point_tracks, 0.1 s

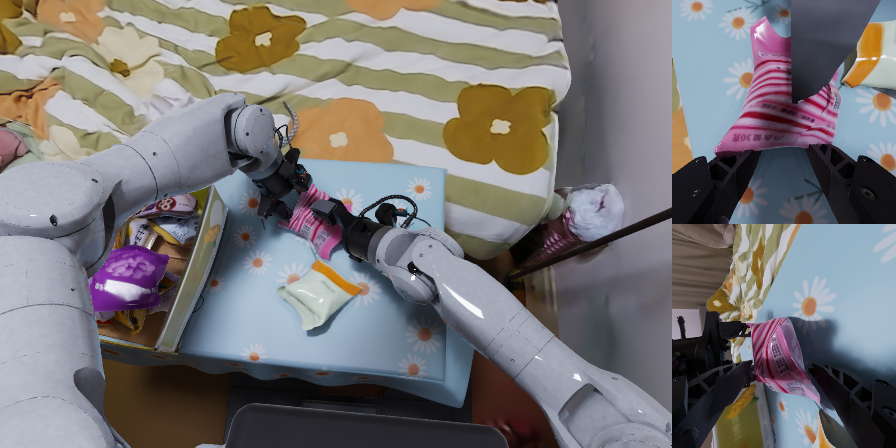R -23 0 893, -63 -27 73, 45 64 62, 77. L -78 -36 939, 31 46 83, -39 86 -33, 46. Camera 881, 0 -35 -94
0: (366.3, 242.7, 0.805)
1: (311.8, 207.3, 0.862)
2: (335.7, 239.6, 0.923)
10: (272.2, 173.7, 0.839)
11: (290.5, 220.3, 0.928)
12: (304.2, 192.6, 0.949)

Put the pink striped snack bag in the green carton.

0: (365.1, 241.7, 0.805)
1: (310.6, 206.1, 0.862)
2: (334.8, 238.8, 0.924)
10: (273.6, 174.2, 0.837)
11: (291.9, 220.6, 0.927)
12: (305.4, 193.3, 0.948)
